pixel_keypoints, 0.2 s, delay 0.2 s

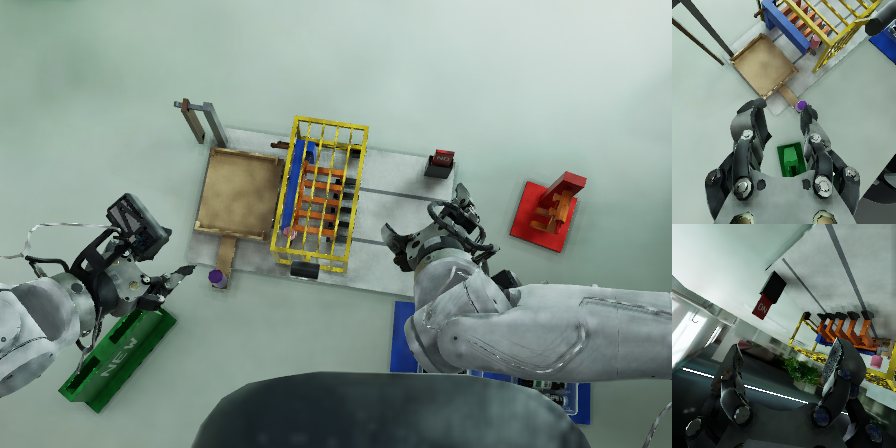R 123 -16 919, -1 -49 87, -76 57 31, 105. L -212 43 901, 56 -31 77, 66 73 -18, 40. Camera 1028, 0 -24 -97

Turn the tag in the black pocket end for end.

R604516555649435551556424516 L263602500354576500324522500
